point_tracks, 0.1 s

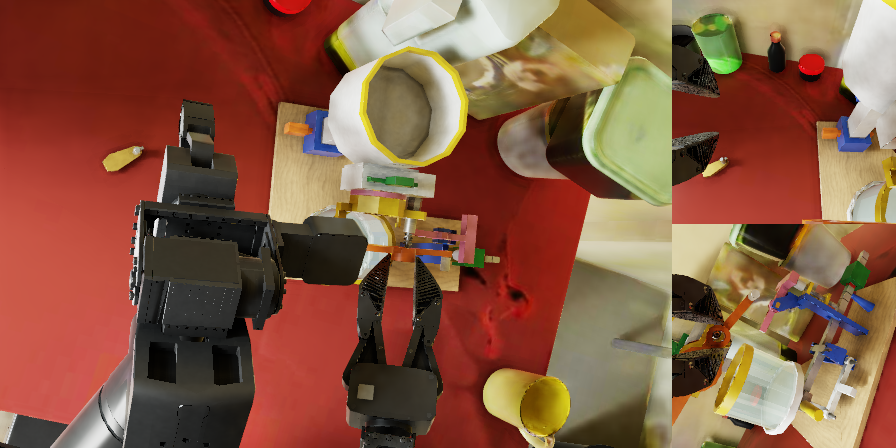R 67 44 747, 12 -86 49, -99 -10 6, 24. L -142 -85 704, -20 -49 85, -25 86 44, 35. Camera 868, 37 -1 -93
0: (392.4, 381.0, 0.688)
1: (423.8, 269.1, 0.745)
2: (380.9, 264.5, 0.748)
10: (192.7, 192.6, 0.603)
11: (183.7, 161.1, 0.716)
12: (192.9, 108.9, 0.692)

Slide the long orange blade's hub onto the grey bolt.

0: (396.2, 375.9, 0.687)
1: (416.6, 263.1, 0.745)
2: (397.0, 260.8, 0.746)
10: (192.7, 193.1, 0.603)
11: (183.8, 161.5, 0.716)
12: (193.0, 109.0, 0.692)
